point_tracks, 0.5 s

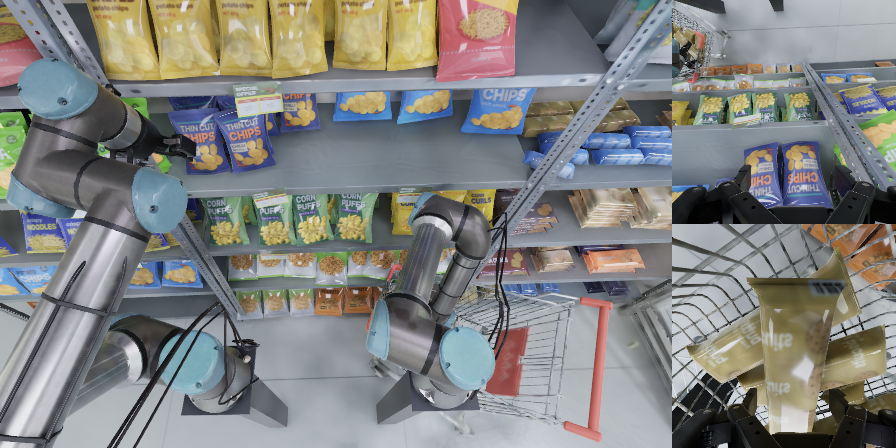R 324 432 1547, 17 79 59, 80 -46 38, 77. L -346 -140 757, 1 9 100, -100 -1 1, 88. Camera 877, 1 -53 -85
0: (411.0, 307.4, 1.476)
1: (404.0, 332.3, 1.529)
2: (420.4, 319.4, 1.566)
10: (137.9, 137.9, 0.637)
11: (143.7, 156.5, 0.757)
12: (195.3, 156.8, 0.757)

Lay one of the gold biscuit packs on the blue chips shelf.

0: (410.7, 307.6, 1.478)
1: (405.2, 331.3, 1.534)
2: (418.7, 320.7, 1.565)
